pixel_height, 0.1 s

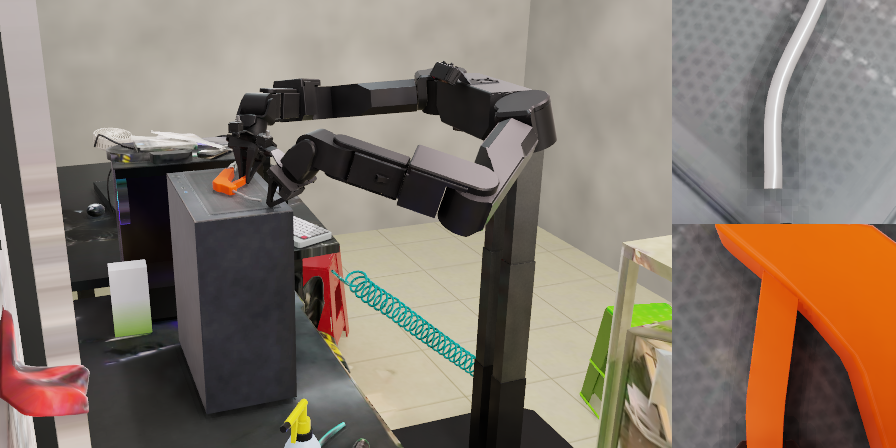R -204 520 1728, -16 86 -49, -94 2 33, 11. L -133 522 1565, -55 77 31, 50 1 87, 0. Camera 993, 0 34 94, 100 0 0

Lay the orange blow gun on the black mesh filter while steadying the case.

R244180468503501501489 L272203468499501498500
